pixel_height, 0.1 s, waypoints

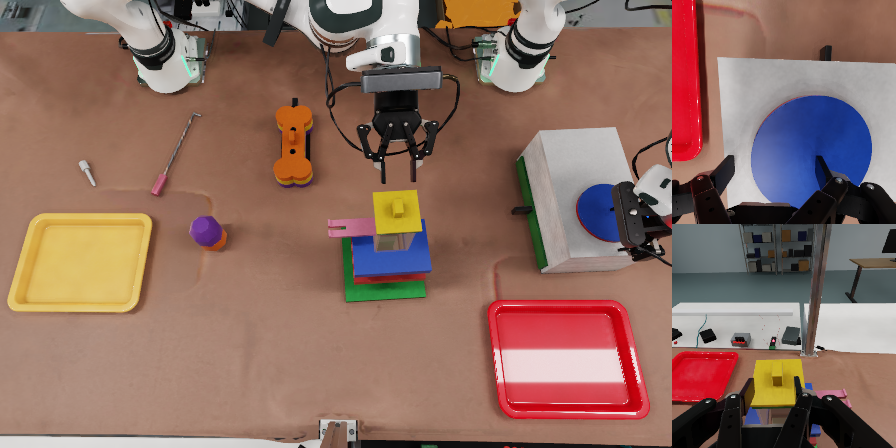R 94 647 332, 4 50 -86, -100 -1 -5, 49. L 606 873 311, 0 99 16, -4 -16 99, 88. Camera 1039, -2 93 35, 100 2 0

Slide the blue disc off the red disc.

R398178392499500500501 L618229168500500500500
